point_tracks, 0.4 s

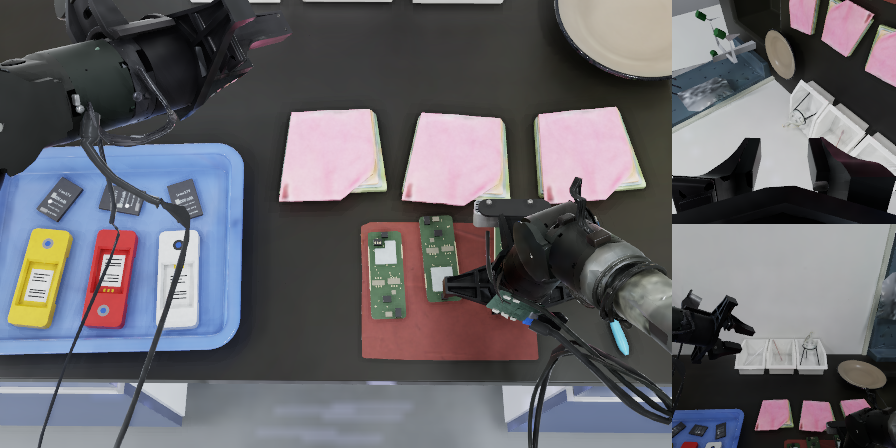R 201 95 864, 0 37 93, -100 0 0, 0. L -66 -138 562, 65 -36 67, -61 29 74, 40. Camera 854, -1 -38 -93
0: (529.3, 272.8, 0.752)
1: (513.3, 304.1, 0.864)
2: (496.4, 304.1, 0.864)
10: (119.6, 81.4, 0.482)
11: (231.7, 63.4, 0.584)
12: (272.0, 26.8, 0.540)

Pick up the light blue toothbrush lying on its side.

0: (600.9, 293.8, 0.710)
1: (558.5, 294.0, 0.830)
2: (541.9, 295.6, 0.827)
10: (119.4, 81.5, 0.482)
11: (231.5, 63.5, 0.584)
12: (271.9, 26.9, 0.540)
